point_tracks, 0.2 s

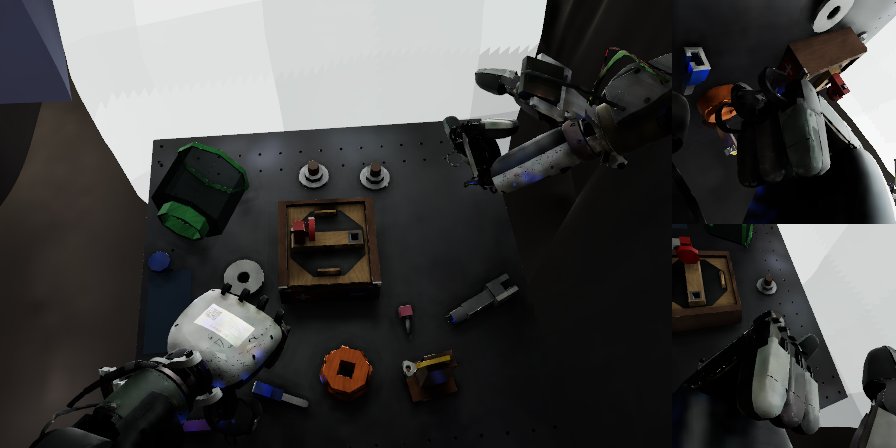R 159 -145 704, -25 -52 82, 54 -78 -33, 44, tips 39 105 68, 42 36 74, 23 74 2, 36 73 -13, 47 71 -29. L -84 175 644, 52 55 66, 28 -83 48, 35, tips 34 -102 77, 32 -39 80, 25 -73 17, 41 -70 5, 56 -67 -8. Camera 690, 0 -50 -86
0: (517.0, 144.6, 0.605)
1: (451.6, 126.3, 0.714)
2: (483.7, 81.9, 0.693)
3: (0.039, 0.105, 0.068)
4: (0.042, 0.036, 0.074)
5: (0.023, 0.074, 0.002)
6: (0.036, 0.073, -0.013)
7: (0.047, 0.071, -0.029)
10: (185.7, 336.7, 0.565)
11: (268.4, 358.9, 0.657)
12: (251.3, 407.0, 0.630)
13: (0.034, -0.102, 0.077)
14: (0.032, -0.039, 0.080)
15: (0.025, -0.073, 0.017)
16: (0.041, -0.070, 0.005)
17: (0.056, -0.067, -0.008)

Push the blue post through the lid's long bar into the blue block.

0: (517.0, 144.4, 0.605)
1: (450.1, 128.1, 0.715)
2: (485.5, 79.2, 0.692)
4: (0.042, 0.037, 0.074)
10: (189.8, 342.3, 0.576)
11: (270.1, 365.2, 0.667)
12: (254.1, 410.3, 0.642)
14: (0.032, -0.038, 0.080)
